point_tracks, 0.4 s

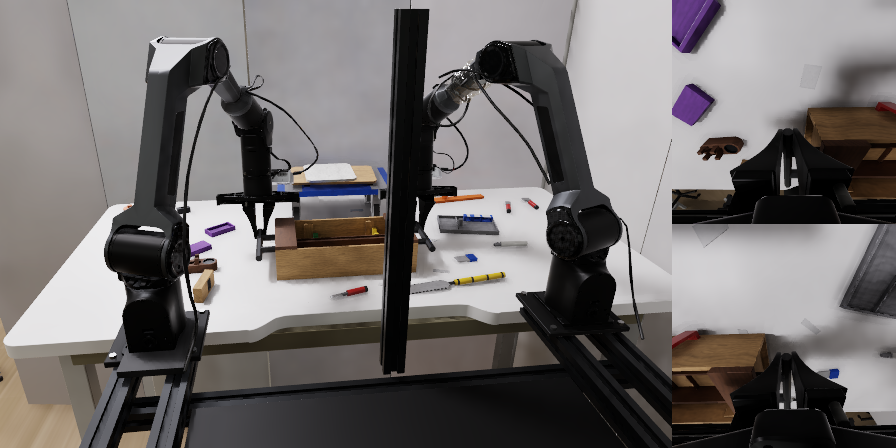R 172 2 1061, 2 97 26, 99 -5 11, 12. L -156 16 1024, 1 96 27, 99 -4 11, 12. Camera 475, 0 -92 -40
0: (418.3, 169.1, 1.030)
1: (409.4, 225.5, 1.060)
2: (424.1, 224.8, 1.063)
10: (257.2, 174.0, 0.992)
11: (268.0, 231.6, 1.026)
12: (252.3, 232.2, 1.023)

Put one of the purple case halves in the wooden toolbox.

0: (418.6, 169.0, 1.031)
1: (407.4, 225.3, 1.062)
2: (426.7, 224.4, 1.066)
10: (256.7, 174.1, 0.992)
11: (271.4, 231.4, 1.027)
12: (248.4, 232.4, 1.022)
